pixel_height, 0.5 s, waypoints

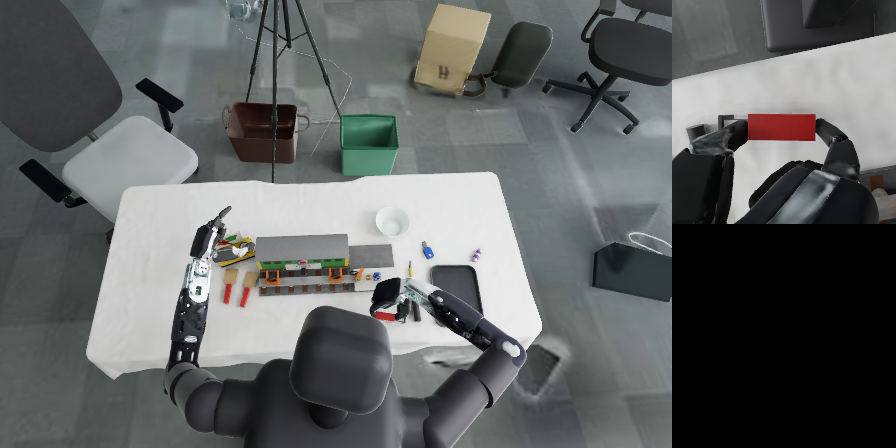R 161 1125 276, -3 97 -22, -99 0 14, 55, tips 17 4 126, 21 86 147, 6 39 86, -11 34 83, -29 33 81. L -255 950 487, 71 19 67, -51 -52 68, 97, tips -35 -22 121, -43 99 140, -11 34 85, 6 36 82, 22 39 80. Camera 1197, 1 89 46, 100 -2 0

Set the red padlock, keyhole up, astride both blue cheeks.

R384315072482500502453i500500500 Lr500500500
